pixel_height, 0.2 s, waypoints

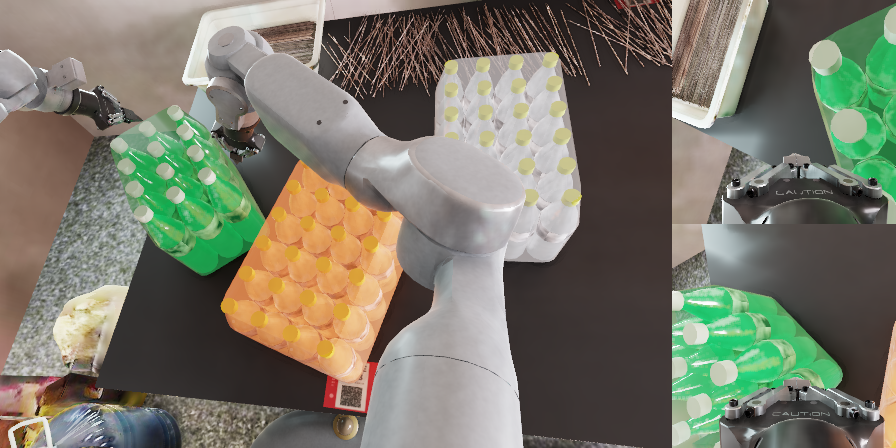R -333 605 482, -44 88 16, 85 47 -26, 0. L -606 614 650, 14 89 44, 23 40 -88, 0. Camera 858, -18 87 46, 98 21 0

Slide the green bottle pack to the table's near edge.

R236162249499500500500 L139120245500500500500
